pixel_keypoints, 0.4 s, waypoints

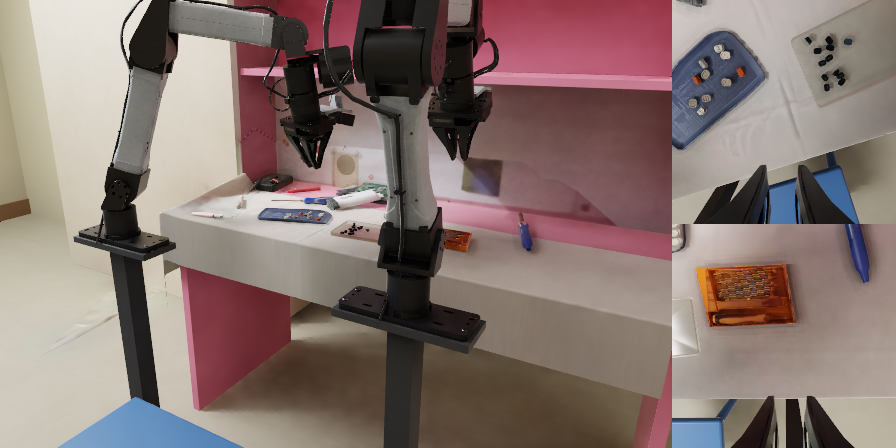R 214 -125 937, 17 81 56, 86 15 -49, 17. L -45 -127 1083, 14 88 46, 64 28 -72, 17. Camera 373, 0 -95 -31

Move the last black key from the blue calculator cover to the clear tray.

R619295500613391499632394501 L466314507482400520468397509
